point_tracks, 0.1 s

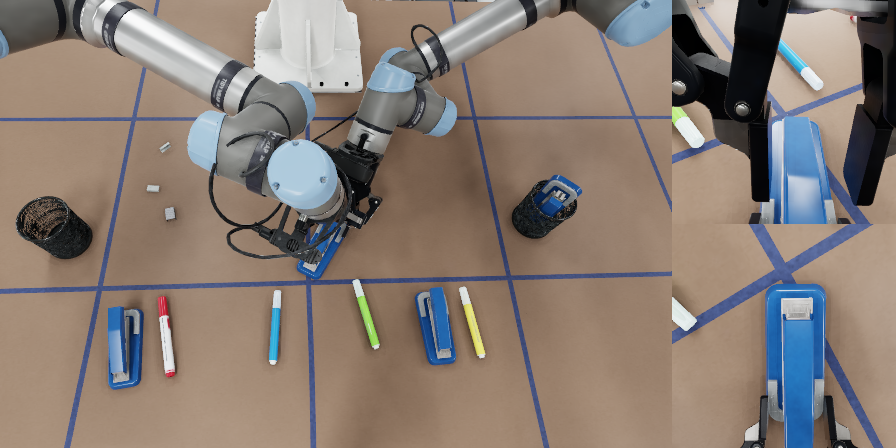R -5 -21 800, 12 12 99, -88 -44 16, 39. L -7 5 871, -36 86 37, -88 -44 16, 57. Camera 807, 5 -42 -91
0: (323.8, 201.1, 0.681)
1: (347.3, 219.3, 0.795)
2: (319.4, 205.6, 0.804)
10: (354.9, 173.0, 0.826)
11: (316.0, 218.0, 0.877)
12: (349.6, 234.8, 0.865)

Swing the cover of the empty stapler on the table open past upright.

0: (326.4, 204.8, 0.714)
1: (345.1, 226.2, 0.827)
2: (319.5, 213.7, 0.835)
10: (354.8, 172.9, 0.827)
11: (324.6, 222.3, 0.874)
12: (340.8, 230.4, 0.868)
